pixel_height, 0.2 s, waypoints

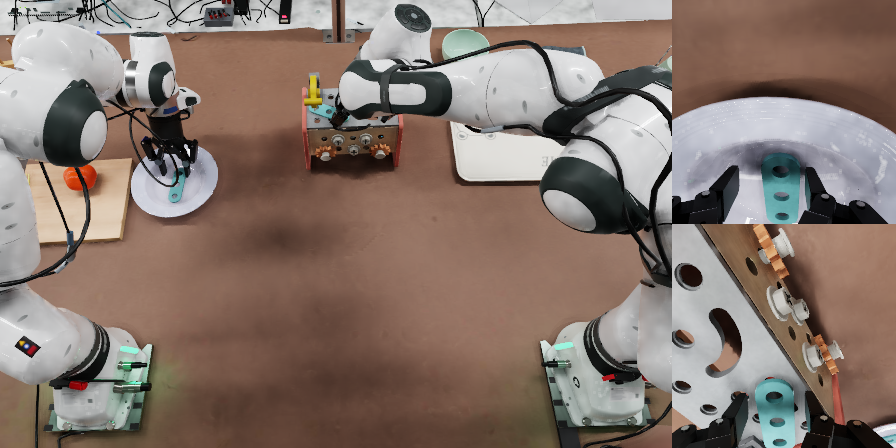R -9 879 724, -37 92 16, -42 -1 -91, 52. L -443 1027 660, -6 91 -41, 100 4 -6, 57. Camera 1049, -2 90 44, 100 2 0

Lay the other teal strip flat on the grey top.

R340114170500500500501 L178175020500499496501
